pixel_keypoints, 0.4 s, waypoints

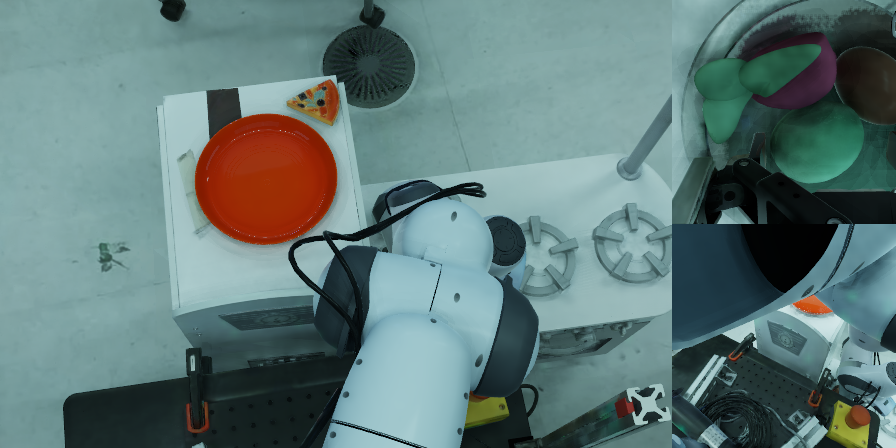R 175 89 1525, -15 20 97, -51 -85 9, 87. Camera 1068, 0 -34 -94

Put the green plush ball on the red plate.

R621562500611602501591552499
